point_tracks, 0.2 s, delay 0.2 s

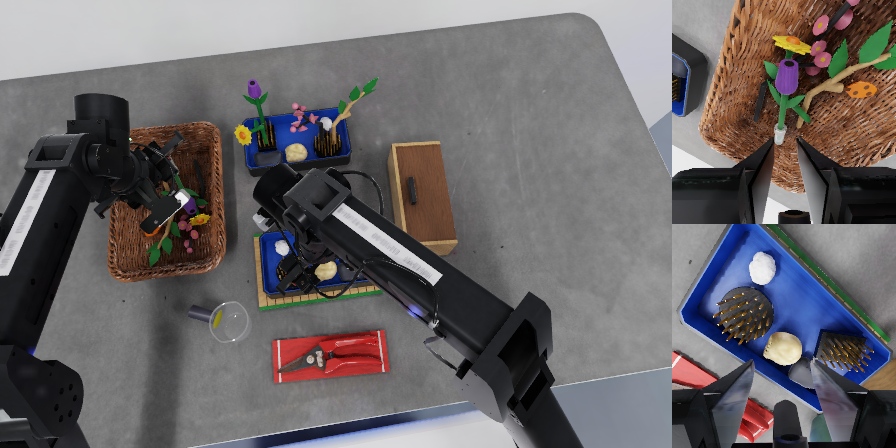R -21 62 695, 0 35 94, 68 -69 26, 51. L -294 -76 720, 2 -1 100, -75 66 2, 21. Camera 743, 0 -36 -93
0: (320.5, 238.7, 0.583)
1: (308.2, 278.2, 0.686)
2: (338.0, 247.0, 0.704)
10: (123.8, 170.9, 0.600)
11: (151.4, 186.9, 0.720)
12: (169.5, 170.7, 0.719)

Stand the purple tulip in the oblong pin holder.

0: (320.4, 238.7, 0.583)
1: (308.3, 278.1, 0.686)
2: (337.9, 247.1, 0.704)
10: (122.7, 164.9, 0.608)
11: (150.7, 182.6, 0.728)
12: (168.9, 168.0, 0.727)
